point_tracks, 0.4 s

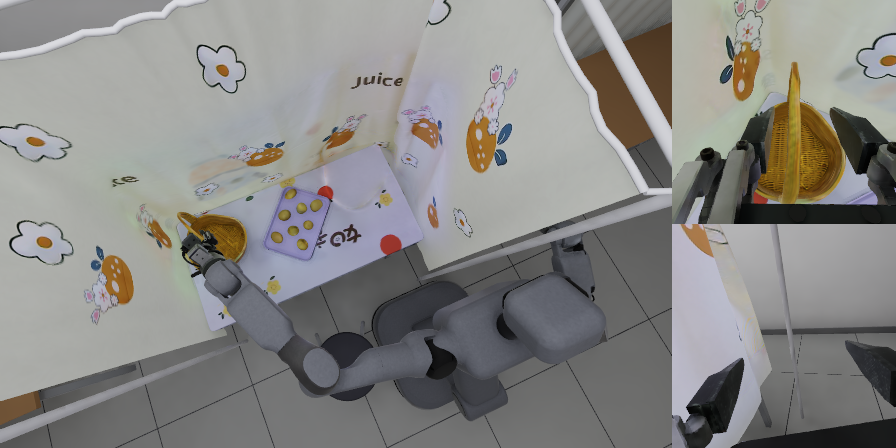R 615 -162 1301, -60 -67 44, 78 -61 14, 88. L -475 43 1139, -58 -36 73, 66 -74 16, 48. Camera 1470, -1 -23 -97
0: (522.2, 201.7, 1.249)
1: (485.8, 190.3, 1.294)
2: (505.8, 173.5, 1.309)
10: (205.8, 251.6, 1.052)
11: (202.3, 229.3, 1.145)
12: (187.6, 244.3, 1.134)

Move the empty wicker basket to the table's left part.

10: (206.1, 252.0, 1.053)
11: (202.6, 229.9, 1.147)
12: (187.9, 244.9, 1.135)
